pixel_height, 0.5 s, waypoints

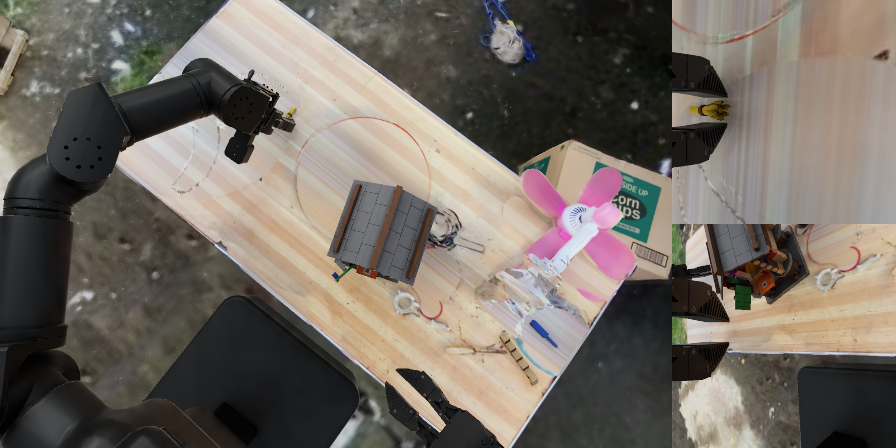R 101 681 -138, -46 79 41, -67 0 -74, 22. L -135 965 444, 24 91 33, -81 0 58, 27. Camera 985, 0 98 18, 100 0 0

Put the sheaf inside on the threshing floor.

R400384304500500500501 L284120018500500501473
